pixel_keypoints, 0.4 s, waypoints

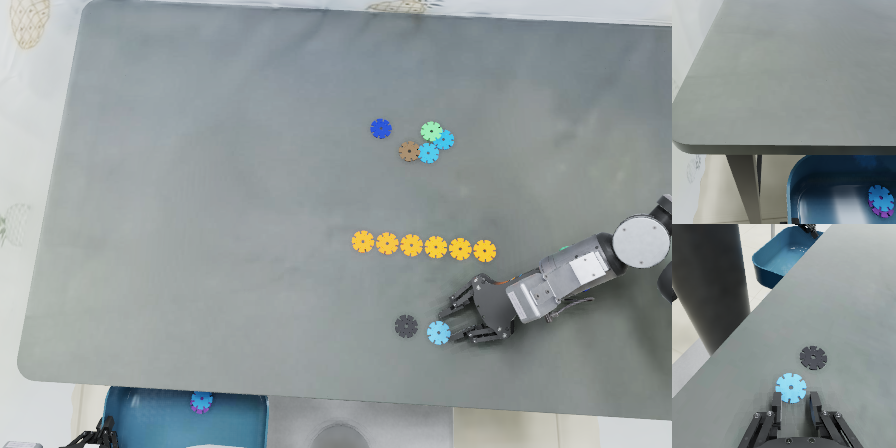R 163 135 831, -77 45 45, -41 -89 20, 26. L -332 288 872, 9 -55 83, 100 3 -9, 3. Camera 854, -1 -25 -97

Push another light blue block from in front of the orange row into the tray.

R688616498614684500601641499 L234887500278799500266797500
